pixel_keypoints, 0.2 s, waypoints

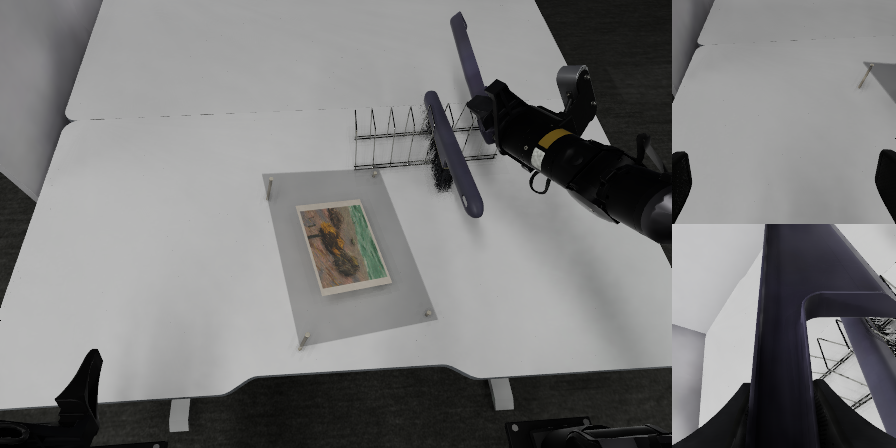R 221 -168 622, -34 -56 76, 56 52 64, 30. L -298 141 412, -6 -57 82, 100 0 7, 101. Camera 701, 0 -49 -87

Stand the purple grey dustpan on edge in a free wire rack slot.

R709382495649324510653337480 L129887500
